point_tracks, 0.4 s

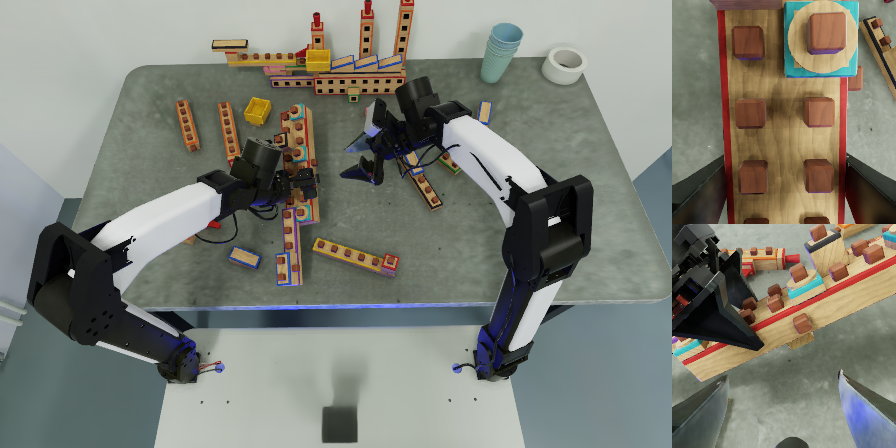R 24 -126 798, -79 24 56, 16 -81 57, 66. L -77 -76 844, 41 -10 91, 90 -14 -42, 64. Camera 823, -1 -48 -88
0: (400.3, 140.6, 0.731)
1: (344.9, 177.4, 0.773)
2: (350.8, 147.2, 0.822)
10: (268.5, 189.7, 0.735)
11: (317.1, 185.0, 0.826)
12: (283.6, 192.0, 0.861)

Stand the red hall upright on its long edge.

0: (395.1, 133.9, 0.740)
1: (337.7, 169.0, 0.767)
2: (348.2, 149.9, 0.833)
10: (268.5, 189.7, 0.735)
11: (308.6, 186.8, 0.835)
12: (291.7, 190.3, 0.853)
